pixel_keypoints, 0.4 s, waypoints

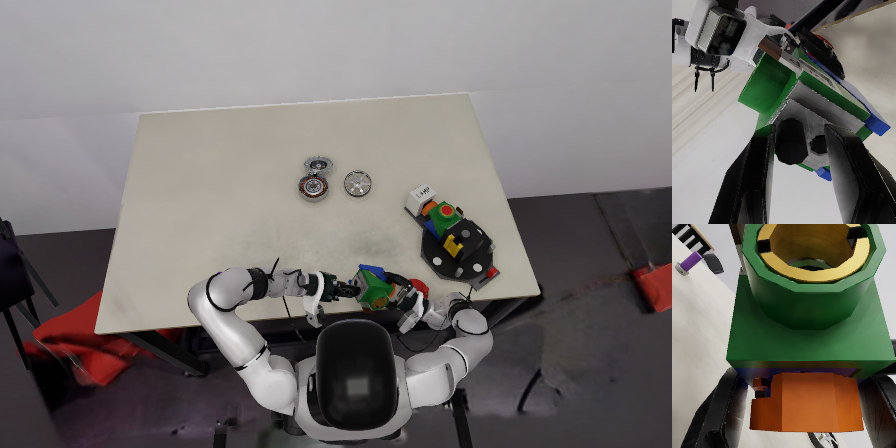R 109 152 996, -88 -48 -8, 46 -76 -46, 63. L 38 156 931, 83 19 52, -51 -11 85, 28. Camera 1049, 0 -50 -87

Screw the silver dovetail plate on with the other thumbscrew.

R584623501536604497550576504 L472589500511610491523588505
